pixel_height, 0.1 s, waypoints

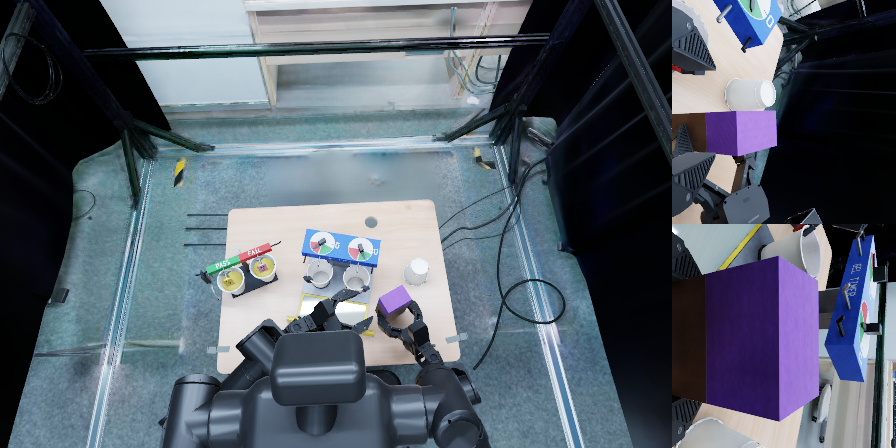R 167 1304 312, -43 48 77, 87 0 49, 84. L 73 1180 281, 77 47 44, 48 3 -88, 77. Camera 1379, -1 91 42, 100 1 0

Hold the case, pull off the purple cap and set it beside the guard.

R390305077501501501488 L377308209499500497501
